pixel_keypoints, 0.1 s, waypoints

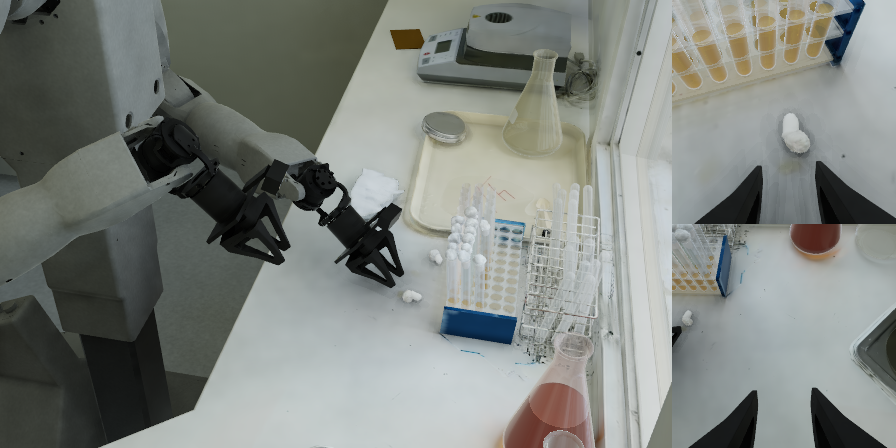R -81 38 1194, 70 65 30, -22 59 -78, 33. L 100 91 1471, 67 74 5, -52 51 -69, 34. Base. Camera 994, 0 -80 -60

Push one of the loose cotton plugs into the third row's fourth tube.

R381456500449522501438558498 L510504497550591498563568496 B500500500
